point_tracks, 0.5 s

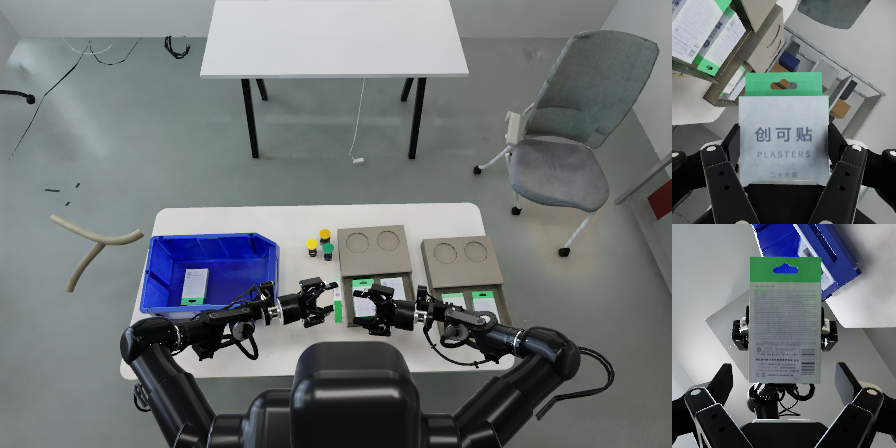R 45 220 1039, -97 -11 23, 1 89 45, 87. L 0 200 1082, 92 -18 35, -1 -90 -44, 72. Camera 1275, 1 -49 -87
0: (398.5, 313.9, 1.011)
1: (353.3, 290.2, 1.015)
2: (352.9, 322.5, 1.063)
10: (294.6, 307.2, 1.041)
11: (335.9, 282.3, 1.062)
12: (336.2, 309.4, 1.103)

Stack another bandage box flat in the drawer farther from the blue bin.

0: (390.3, 313.1, 1.016)
1: (345.5, 289.1, 1.022)
2: (345.5, 321.6, 1.069)
10: (294.6, 307.3, 1.040)
11: (335.9, 282.8, 1.063)
12: (336.2, 308.9, 1.102)
